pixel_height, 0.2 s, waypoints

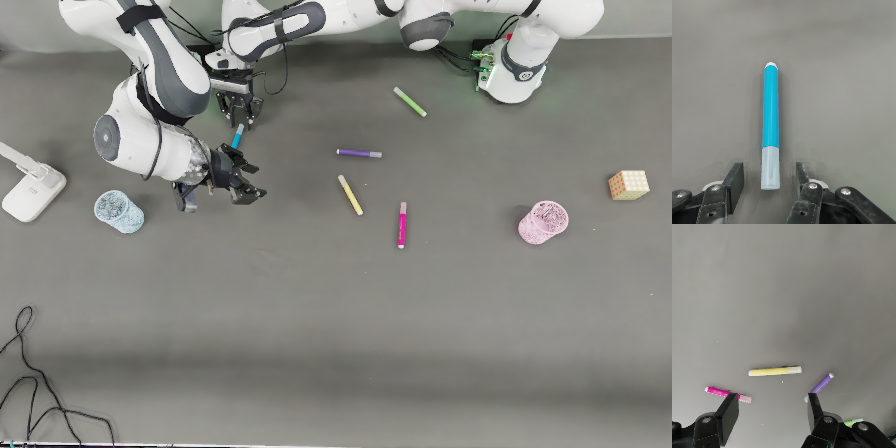R -209 828 410, 49 85 20, -36 -2 93, 58. L -330 1040 706, -15 82 -55, -97 -3 23, 45. Camera 1057, -3 94 34, 100 4 0

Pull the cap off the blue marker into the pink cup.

R258181229500500500501 L240125017500500500460
